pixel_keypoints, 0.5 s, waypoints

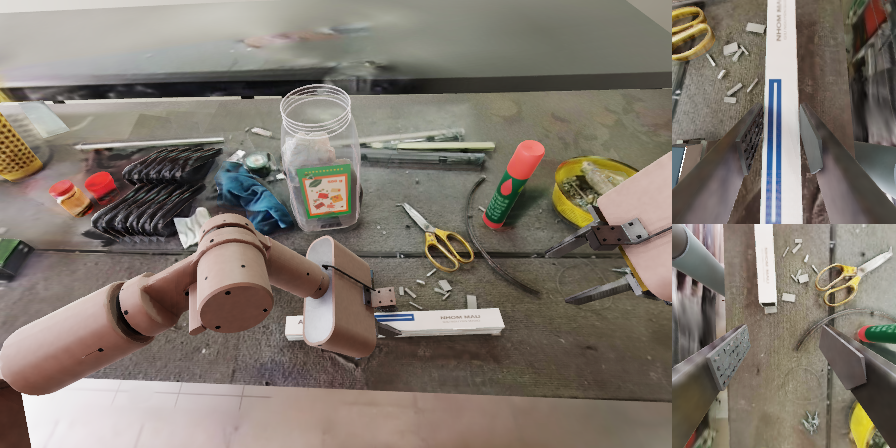R 341 73 450, -32 54 78, 4 -81 58, 70. L 92 164 521, 63 46 63, 1 80 -60, 33. Camera 573, -5 -59 -80

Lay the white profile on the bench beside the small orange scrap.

R820511502741621498716534504 L511613499556676490551614511
